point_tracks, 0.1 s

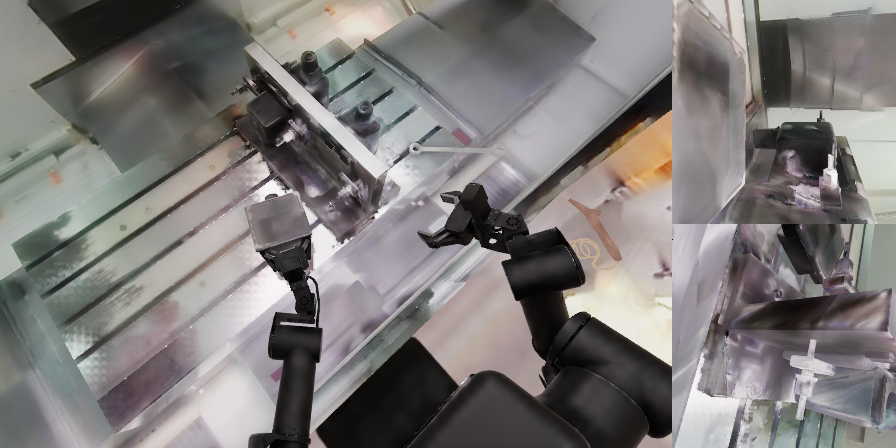R 218 -24 851, -68 -23 70, 55 -78 28, 107. L -145 12 918, -35 -86 37, 94 -33 13, 94. Camera 915, 0 -36 -93
0: (472.9, 226.0, 0.768)
1: (413.0, 235.0, 0.833)
2: (438.1, 194.4, 0.869)
10: (294.5, 270.2, 0.874)
11: (301.1, 221.3, 0.925)
12: (259.3, 235.7, 0.910)

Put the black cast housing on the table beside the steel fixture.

10: (294.7, 269.2, 0.875)
11: (296.1, 222.0, 0.923)
12: (264.8, 232.6, 0.912)
